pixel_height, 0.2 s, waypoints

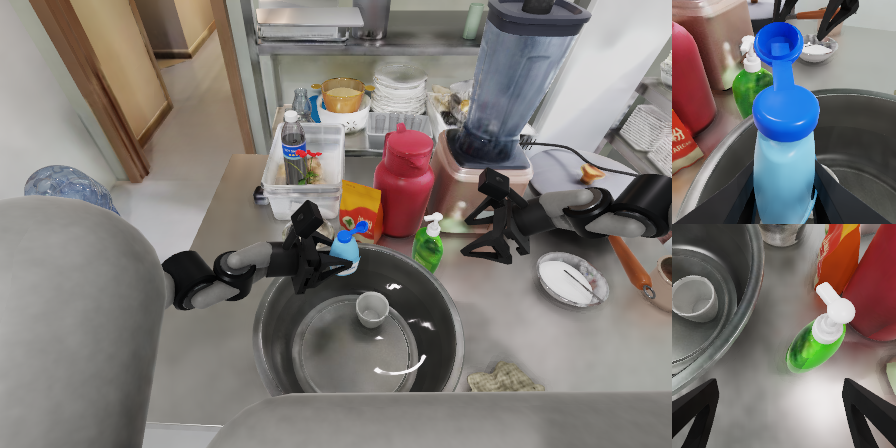R 249 457 412, -65 71 26, 34 -3 94, 77. L 13 458 361, 91 31 28, 30 0 -96, 31. Base. Camera 645, 0 72 69, 100 0 0

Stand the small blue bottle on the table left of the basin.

R462236168500521504511 L313254187500496500469 B500500500
